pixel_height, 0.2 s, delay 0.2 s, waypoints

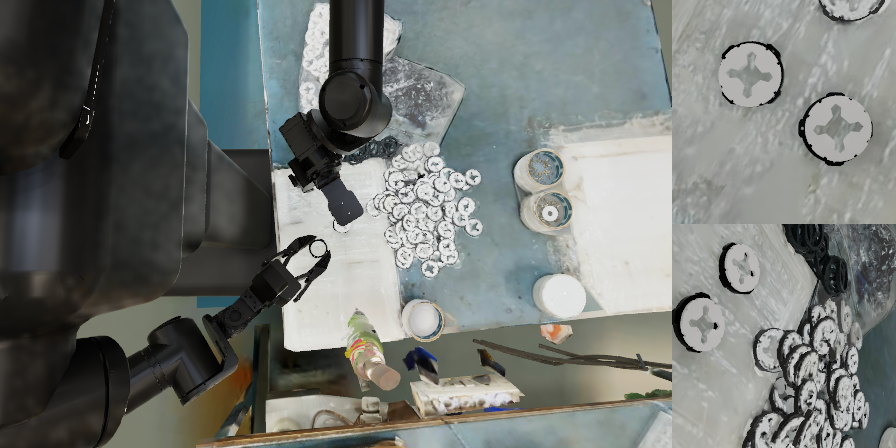R -40 793 20, 63 51 59, 68 0 -73, 37. L -40 780 165, 0 100 0, -85 0 -52, 35. Camera 837, 0 100 9, 100 0 0

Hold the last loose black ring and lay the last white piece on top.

R313222039501505500490 L319188066499488499490
